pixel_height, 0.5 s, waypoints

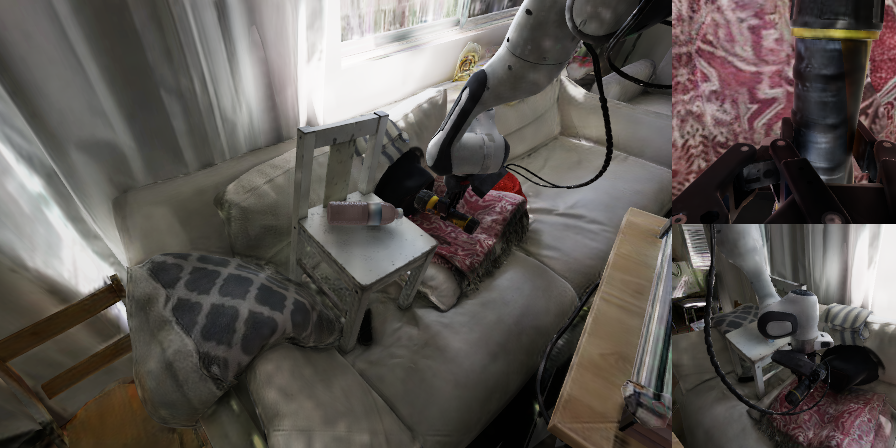R 324 681 794, -2 100 3, -70 0 -72, 41. Camera 892, -3 67 75, 100 4 0

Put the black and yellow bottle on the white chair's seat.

R456205257496498498461
